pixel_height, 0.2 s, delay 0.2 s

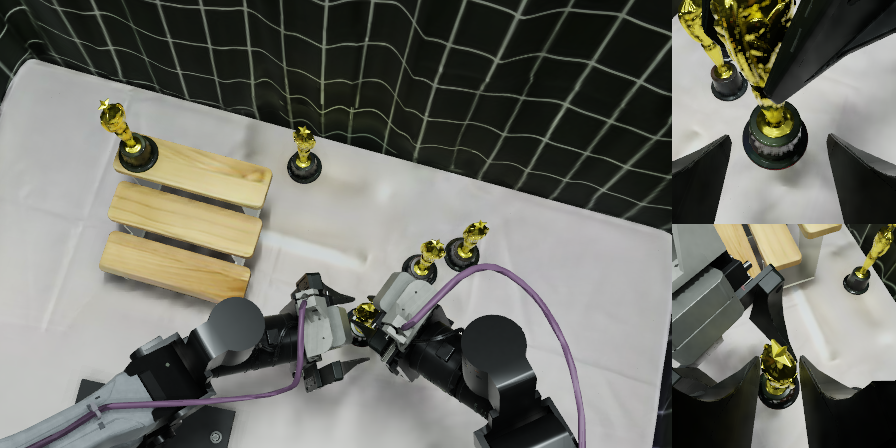R 34 862 115, -76 35 55, 59 0 81, 29. L 22 952 107, 93 30 21, 22 -2 -97, 72. Camera 1057, 0 97 24, 100 0 0

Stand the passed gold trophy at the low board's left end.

R367313195500500500471 L361324124503500495499
